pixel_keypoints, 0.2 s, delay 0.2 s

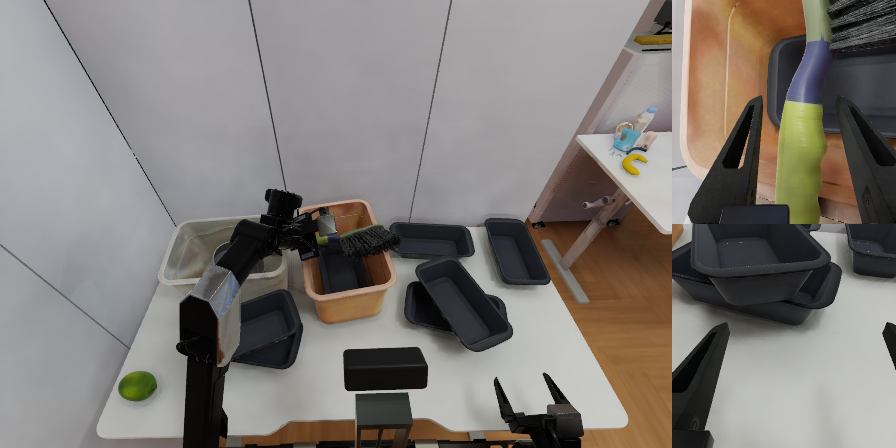R 382 324 648, -5 -67 74, 99 -11 -3, 97. L -30 34 814, 59 5 81, 22 95 -22, 46. Camera 815, -3 -69 -72

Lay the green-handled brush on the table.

L459518509491526514490514502
